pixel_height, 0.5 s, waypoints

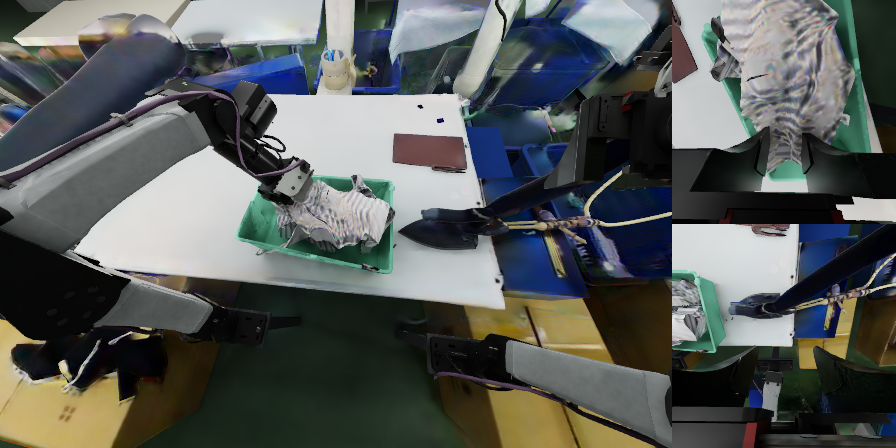R 362 273 188, 5 90 44, 100 -2 -9, 87. L -110 405 260, 59 80 -15, -49 20 -85, 41. Camera 567, -5 91 42, 100 6 0

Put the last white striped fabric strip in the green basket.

R587180294 L300193173507500500463
